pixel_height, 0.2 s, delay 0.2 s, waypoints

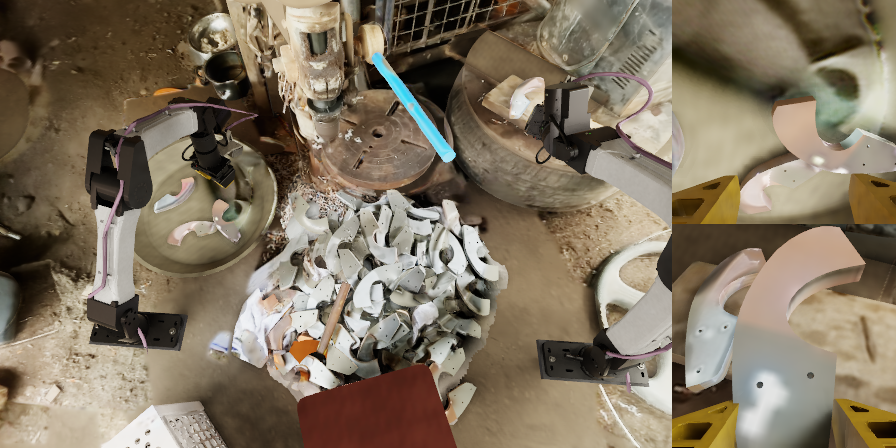R 459 713 558, 33 58 74, 91 1 -42, 38. L -373 902 530, -10 98 -15, 85 1 -52, 49. Camera 1021, -4 92 39, 100 4 0

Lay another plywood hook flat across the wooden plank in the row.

R551121303498501498462 L214183117494499502499
